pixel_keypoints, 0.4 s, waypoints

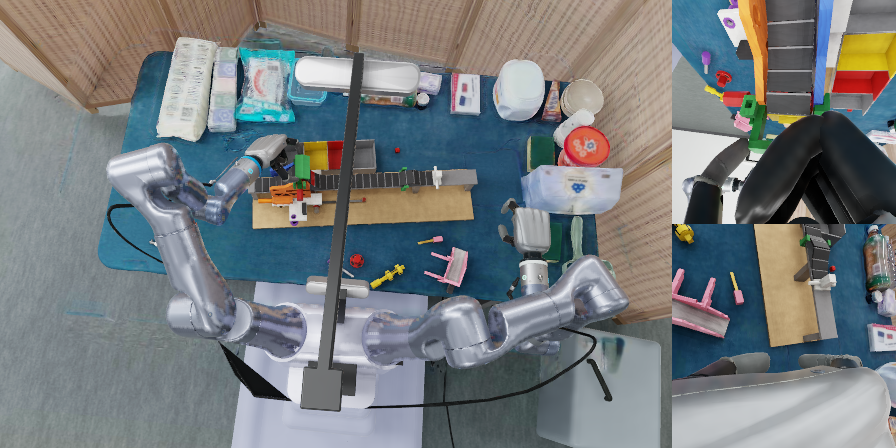R 409 -11 1175, -43 -19 88, 10 -98 -16, 28, tips -11 99 118, -23 129 134, -28 81 85, -45 82 78, -63 85 73. L -98 -144 1199, 71 37 60, 11 -90 41, 63, tips -2 82 133, 13 139 149, 16 84 79, 34 89 74, 51 87 66. Camera 1304, 0 -29 -96

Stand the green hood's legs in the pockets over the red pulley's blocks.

R694505521655513518656481520t500500499i500499500 L423382500464393502459439499t500500500m500500500
